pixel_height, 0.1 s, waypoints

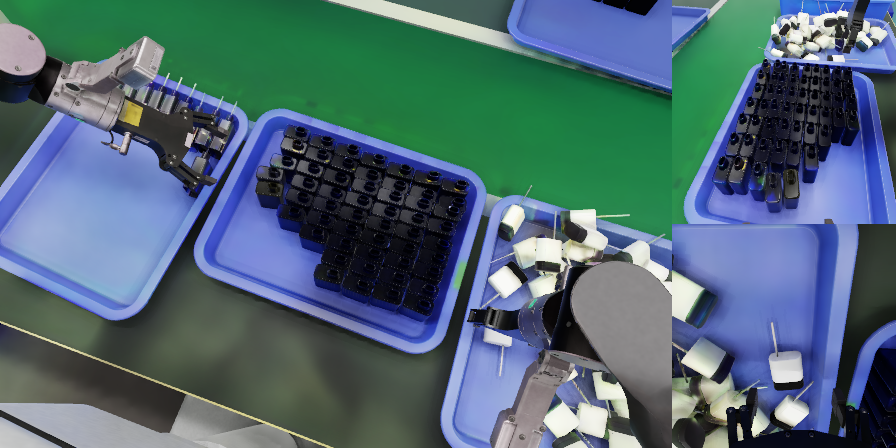R 235 682 100, 4 99 10, -94 0 33, 71. L -174 631 339, 75 66 -10, -14 1 -99, 71. Camera 763, 0 94 35, 100 0 0

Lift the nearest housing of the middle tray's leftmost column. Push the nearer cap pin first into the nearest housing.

R507330082500501501500 L216165114500507504500
